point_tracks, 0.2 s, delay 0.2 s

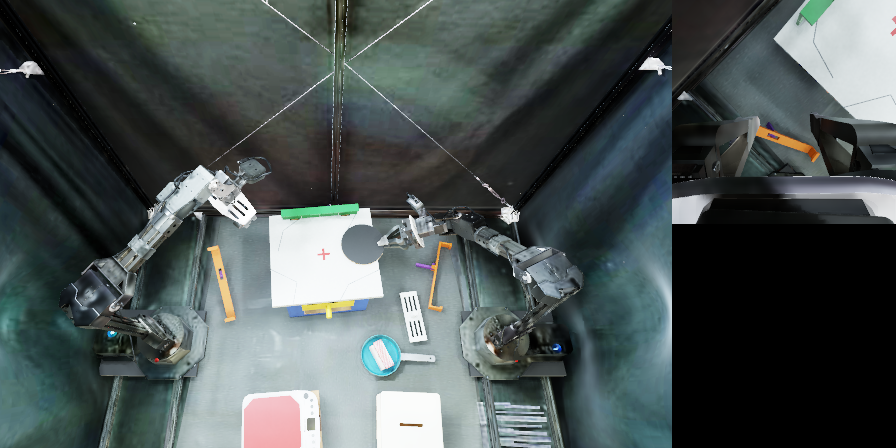R 133 55 1178, -92 25 30, -38 -38 -84, 11. L -246 -17 1043, 10 32 94, 75 60 -29, 44. Camera 1238, 2 -45 -90
0: (423.7, 233.0, 1.141)
1: (384.0, 245.2, 1.191)
2: (380.9, 241.4, 1.164)
10: (221.8, 199.3, 0.930)
11: (247.5, 224.9, 1.034)
12: (230.4, 209.8, 1.052)

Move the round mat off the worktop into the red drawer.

0: (428.6, 229.1, 1.095)
1: (387.3, 245.0, 1.134)
2: (385.3, 242.6, 1.117)
10: (221.7, 199.3, 0.930)
11: (247.4, 225.0, 1.034)
12: (230.4, 210.0, 1.052)
